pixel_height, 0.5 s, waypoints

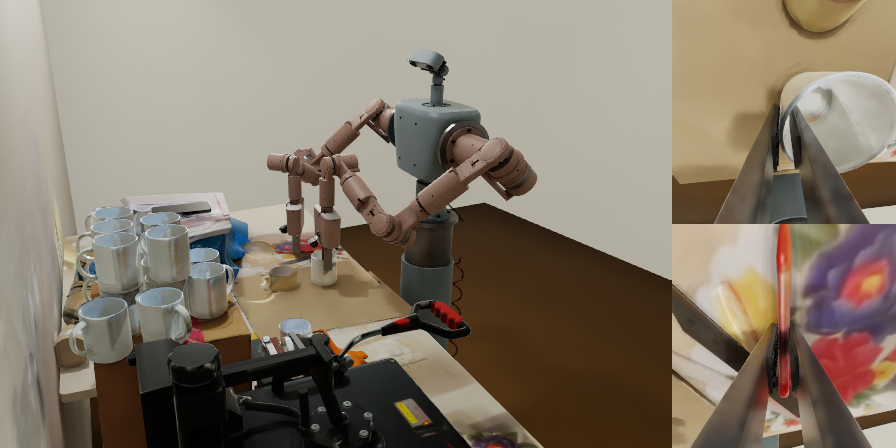R -142 845 2029, 1 100 0, 4 0 100, 9. L -29 782 1758, 0 100 0, -30 0 96, 9. Camera 858, 0 34 94, 100 0 0

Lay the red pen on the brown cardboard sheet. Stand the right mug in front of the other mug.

R296244041500500501491 L327258103499499499491
